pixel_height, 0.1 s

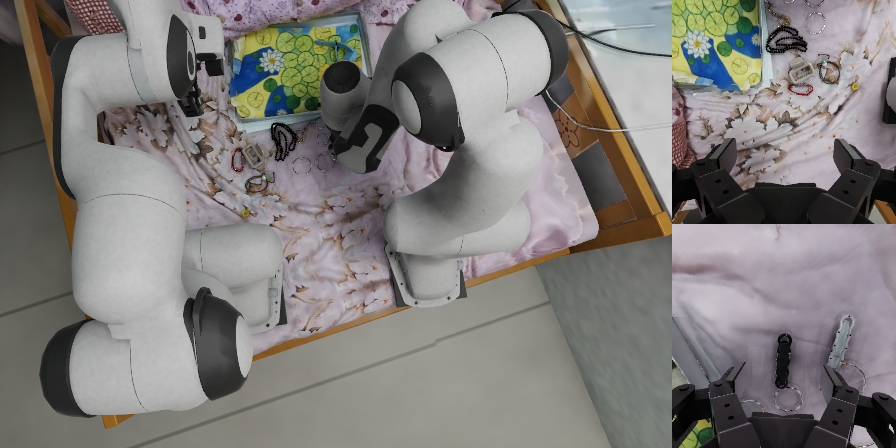R 12 1170 411, 0 100 0, -26 0 -96, 64. L -270 875 402, -2 100 -1, 12 -1 -99, 85. Camera 1214, 0 99 16, 100 0 0

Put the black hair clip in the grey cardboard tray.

R341136047501500500496
